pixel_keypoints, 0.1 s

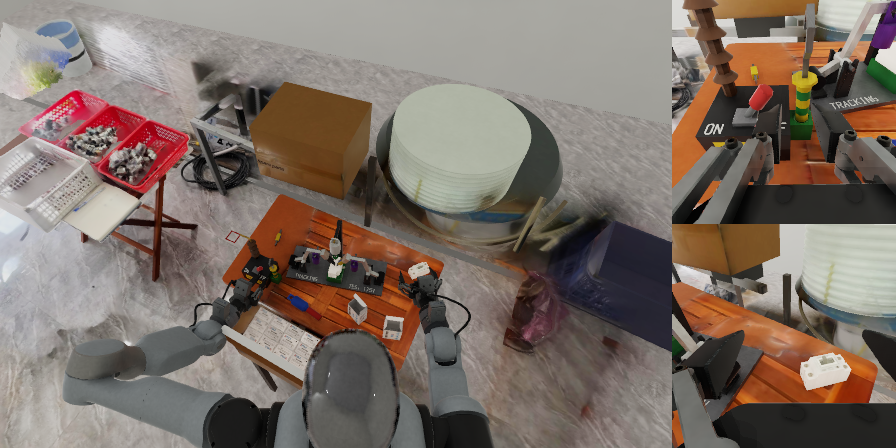R 264 152 1344, -11 -63 77, 99 -12 5, 98. L -254 190 1393, 42 -49 76, 90 35 -27, 29. Camera 1338, -2 -57 -82

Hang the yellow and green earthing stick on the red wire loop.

L409616500437588498422578500
